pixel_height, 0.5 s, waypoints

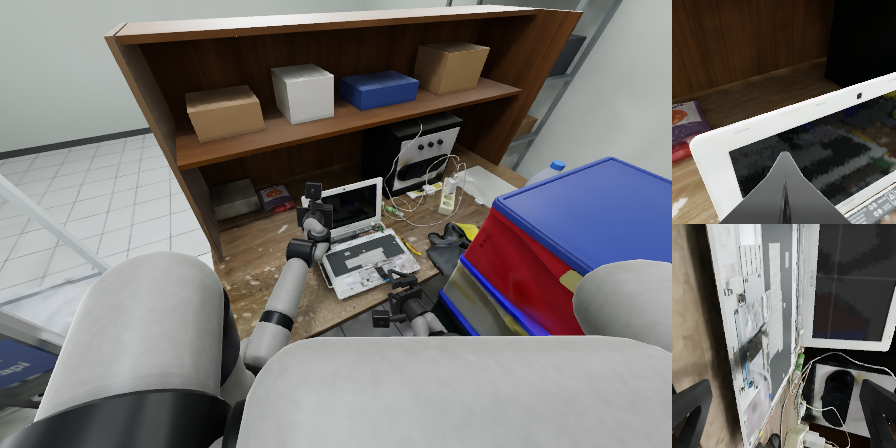R 159 615 354, -35 31 88, -11 -95 29, 89. L -54 491 569, 10 20 97, 99 0 -10, 0. Base. Camera 699, 0 72 70, 100 0 0

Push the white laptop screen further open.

R389284082500499501500 L319205196498501500500
